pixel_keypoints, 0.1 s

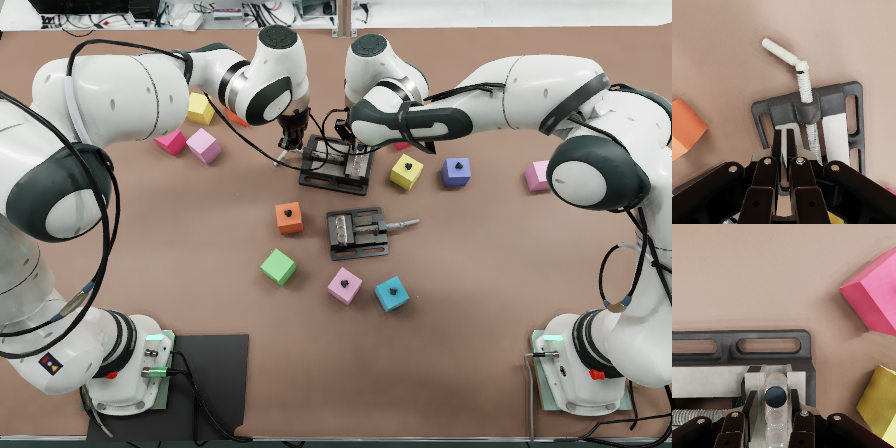R 65 -210 1110, 1 38 93, 98 18 -8, 30. L -97 -205 1053, 1 36 93, 41 -85 32, 7. Camera 1035, -1 -36 -93

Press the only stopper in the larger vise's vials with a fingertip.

R526339485514378487535384486 L457339500464377499461385501
